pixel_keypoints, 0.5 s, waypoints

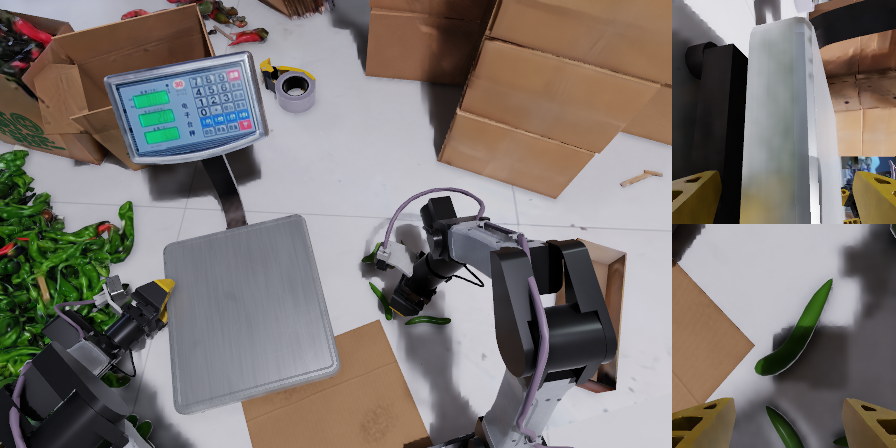R 134 140 851, -38 51 77, 43 -64 63, 55. L -338 138 852, 55 -63 55, 27 -49 -83, 68. Camera 896, -2 -45 -89

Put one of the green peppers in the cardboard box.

R614614457599663491600613470 L285668499332589503335610497
